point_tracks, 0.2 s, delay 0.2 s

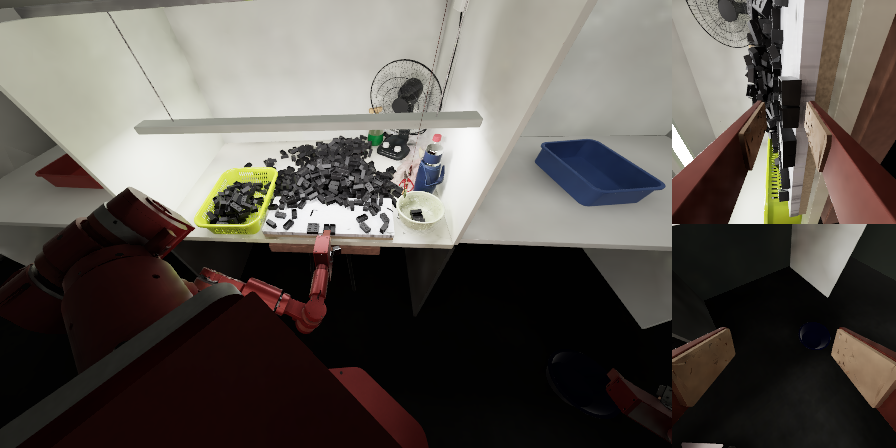R 696 380 527, 53 -2 85, 76 45 -46, 74. L -31 47 825, 9 -65 75, 5 76 65, 30. Base. Head 42 50. Camera 663, -6 -66 -75
0: (675.6, 429.5, 0.425)
1: (610.7, 373.2, 0.549)
2: (666.7, 405.4, 0.505)
10: (323.1, 262.8, 0.734)
11: (327.9, 241.8, 0.841)
12: (326.9, 231.9, 0.809)
base: (0.000, 0.000, 0.000)
head: (0.733, 0.873)

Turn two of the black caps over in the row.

10: (324.9, 266.8, 0.752)
11: (329.1, 241.9, 0.848)
12: (327.9, 233.8, 0.813)
head: (0.732, 0.872)
